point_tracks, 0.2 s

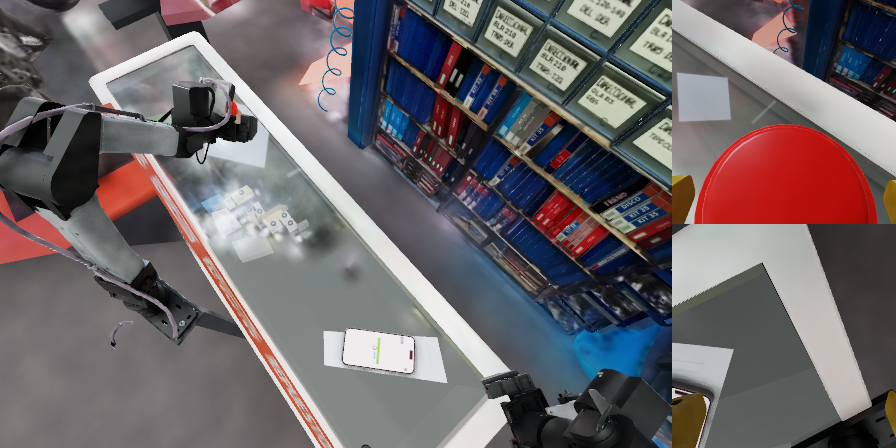R 275 322 515, -1 40 92, 27 88 -38, 94. L -269 -277 839, 21 -47 86, 96 24 -11, 93. Camera 724, 0 -40 -92
0: (554.1, 440.6, 0.405)
1: (490.9, 386.2, 0.537)
2: (524.5, 465.6, 0.493)
10: (208.0, 127.8, 0.736)
11: (253.5, 122.8, 0.833)
12: (213.5, 114.0, 0.845)

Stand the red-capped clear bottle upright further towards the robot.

0: (554.0, 440.6, 0.405)
1: (490.8, 386.2, 0.537)
2: (524.4, 465.7, 0.493)
10: (208.2, 128.4, 0.737)
11: (253.7, 123.6, 0.835)
12: (213.6, 114.7, 0.847)
